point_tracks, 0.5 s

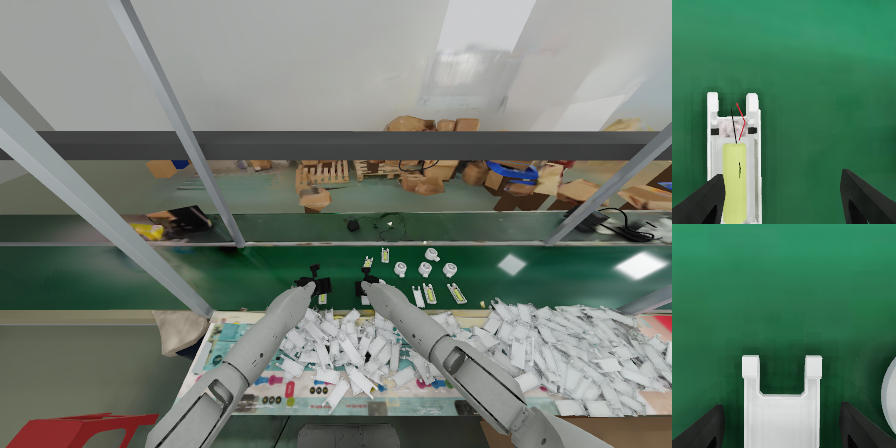R 148 344 979, 0 41 91, 100 0 0, 59. L -55 307 916, 31 29 90, 93 -27 -23, 61. Base. Camera 927, 0 -74 -67
0: (368.2, 287.7, 0.870)
1: (356.9, 290.0, 0.979)
2: (372.1, 290.1, 0.979)
10: (314.4, 287.3, 0.808)
11: (332.4, 285.5, 0.907)
12: (317.0, 288.6, 0.926)
base: (0.000, 0.000, 0.000)

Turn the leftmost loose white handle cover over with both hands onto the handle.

0: (368.5, 287.7, 0.870)
1: (362.9, 290.2, 0.979)
2: (366.8, 290.2, 0.979)
10: (311.2, 287.6, 0.804)
11: (333.3, 283.5, 0.889)
12: (319.4, 288.5, 0.920)
